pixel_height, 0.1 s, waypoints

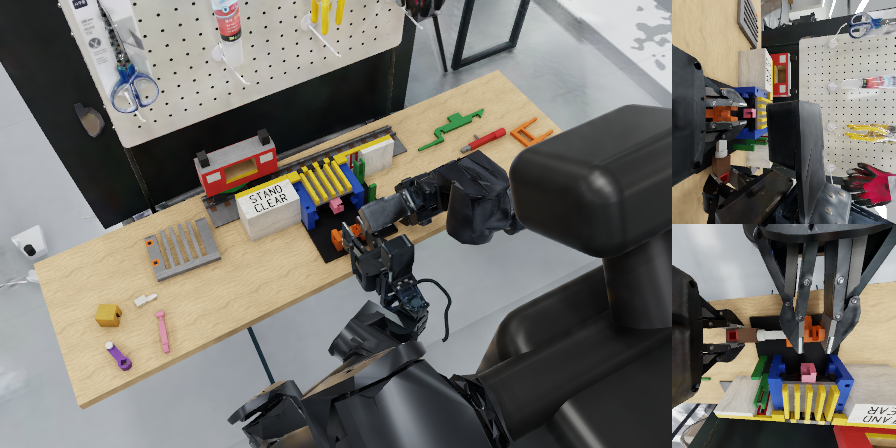R 133 941 674, -19 90 39, -41 -44 80, 22. L 35 914 612, -45 7 89, 89 0 45, 23. Camera 1080, 0 83 56, 100 0 0

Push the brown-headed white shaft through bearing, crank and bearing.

R399212139500499500478 L354229166499500501477
